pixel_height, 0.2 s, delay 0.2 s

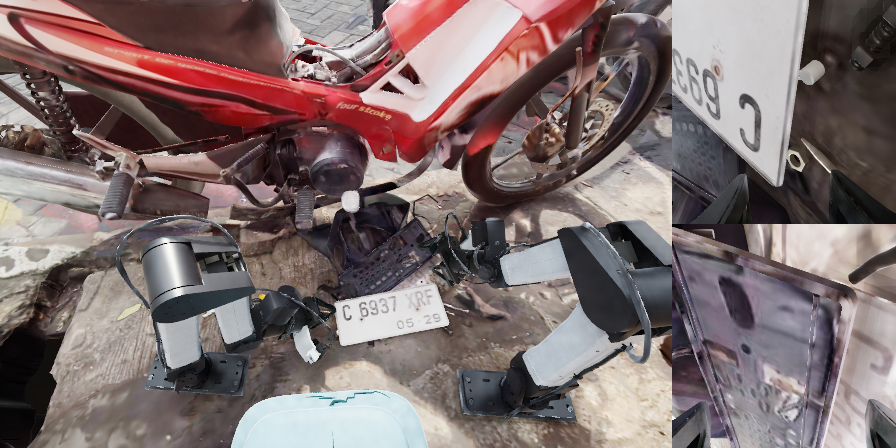R 214 731 377, -53 70 48, 48 72 -51, 76. L -56 766 241, 69 65 32, -63 76 -16, 40. Camera 834, -3 83 56, 100 4 0

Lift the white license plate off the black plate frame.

R428257103500499501499 L328314072500502498501
